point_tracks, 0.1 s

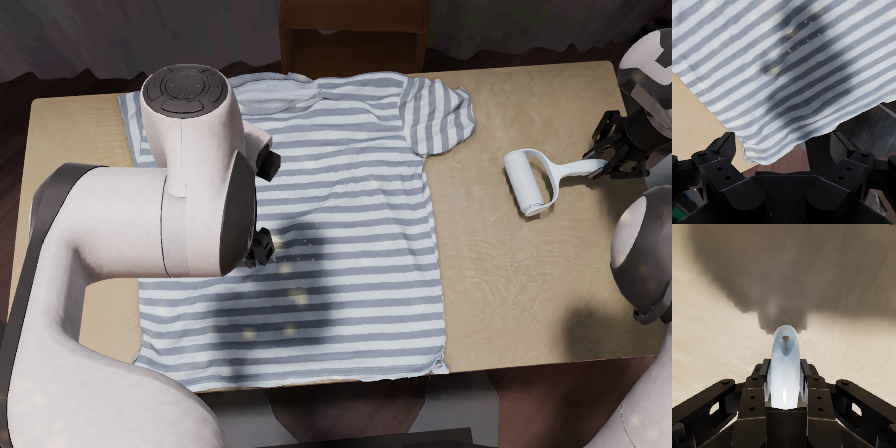R 474 -108 1031, -32 40 86, 26 91 -32, 25. L -152 28 761, -9 43 90, 88 45 -13, 85. Camera 1004, 0 -33 -94
0: (648.0, 128.9, 0.927)
1: (590.5, 153.9, 1.038)
2: (600.6, 175.3, 1.023)
10: (213.3, 204.0, 0.653)
11: (256.7, 262.8, 0.755)
12: (190.0, 227.3, 0.768)

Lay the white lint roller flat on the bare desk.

0: (640.8, 128.7, 0.913)
1: (586.0, 159.7, 1.020)
2: (590.4, 169.5, 1.013)
10: (213.4, 203.9, 0.653)
11: (256.7, 262.7, 0.755)
12: (190.0, 227.2, 0.768)
